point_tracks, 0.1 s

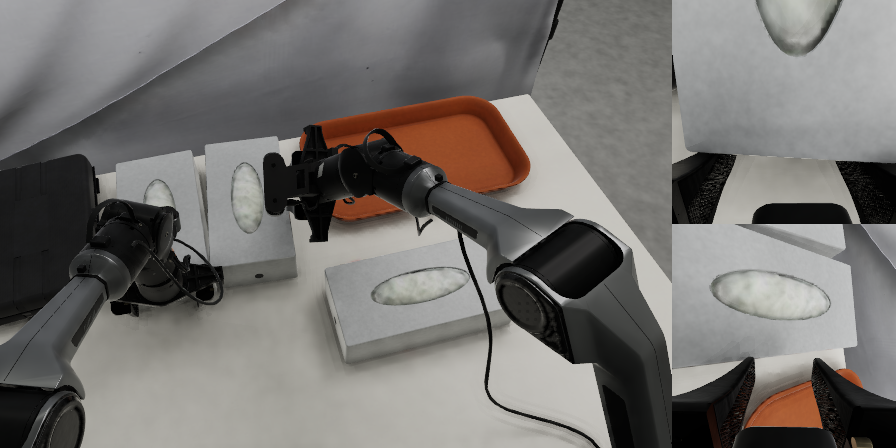R -64 -51 824, -48 8 87, -5 -100 7, 46. L -245 113 788, -15 48 87, 96 -13 24, 82. Camera 733, 0 -59 -81
0: (331.9, 178.4, 0.719)
1: (295.2, 212.4, 0.822)
2: (293.2, 169.0, 0.826)
10: (156.4, 268.5, 0.684)
11: (203.3, 296.3, 0.800)
12: (130.5, 307.7, 0.776)

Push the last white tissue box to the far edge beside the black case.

0: (337.9, 182.3, 0.727)
1: (303.5, 214.8, 0.832)
2: (299.9, 172.3, 0.834)
10: (138.2, 251.1, 0.685)
11: (187.3, 274.1, 0.806)
12: (114.1, 286.8, 0.781)
